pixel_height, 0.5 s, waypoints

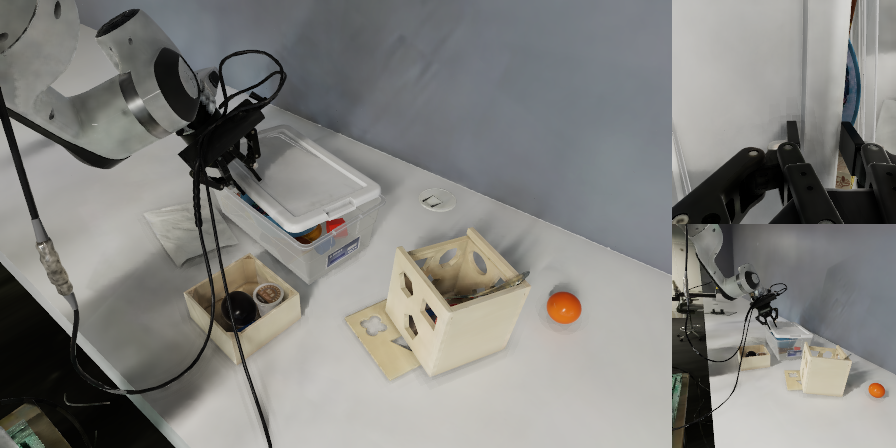R -165 533 753, 36 91 22, -73 42 -54, 34. Camera 661, 0 64 76, 100 1 0

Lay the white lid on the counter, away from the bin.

R247181129500500500466
